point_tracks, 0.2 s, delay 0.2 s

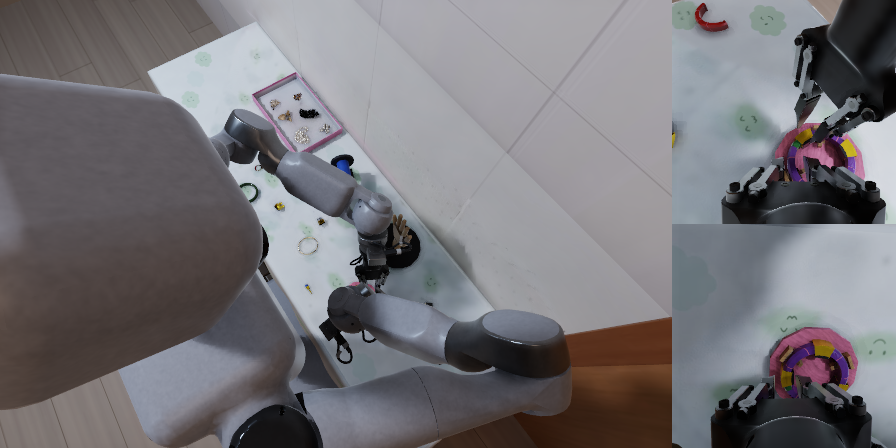R 89 243 1051, 21 21 95, -61 -74 30, 23. L 102 208 1062, 4 79 61, -100 8 -3, 20. Camera 1105, 0 -38 -93
0: (361.1, 309.1, 0.937)
1: (371.8, 314.9, 1.045)
2: (362.4, 302.9, 1.057)
10: (372.1, 266.0, 0.989)
11: (364.5, 296.5, 1.062)
12: (378.4, 295.4, 1.063)

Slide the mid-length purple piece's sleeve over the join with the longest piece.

0: (361.2, 308.8, 0.945)
1: (371.5, 314.4, 1.054)
2: (362.4, 302.8, 1.066)
10: (372.6, 267.8, 0.996)
11: (365.0, 297.8, 1.069)
12: (379.1, 296.6, 1.070)
